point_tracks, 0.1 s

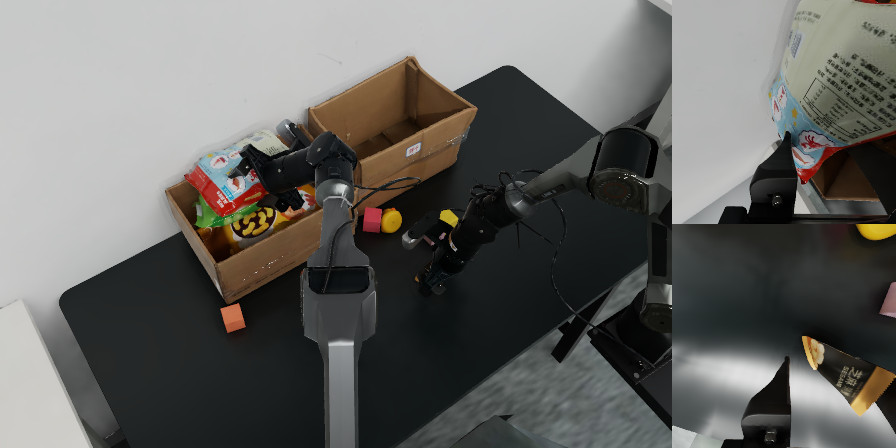R 196 103 1209, -19 50 84, 67 -56 48, 75. L -156 -68 1133, -69 17 70, 61 65 44, 68. Camera 1066, 0 -59 -81
0: (459.6, 248.0, 1.108)
1: (422.6, 292.6, 1.186)
2: (452.1, 262.8, 1.232)
10: (292.1, 171.0, 1.048)
11: (265.5, 202.8, 1.152)
12: (232.6, 169.7, 1.113)

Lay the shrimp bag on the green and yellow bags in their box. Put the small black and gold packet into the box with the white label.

0: (458.4, 246.8, 1.107)
1: (421.1, 291.3, 1.185)
2: (450.4, 261.0, 1.232)
10: (292.1, 171.0, 1.048)
11: (260.4, 197.7, 1.146)
12: (238.0, 175.1, 1.119)
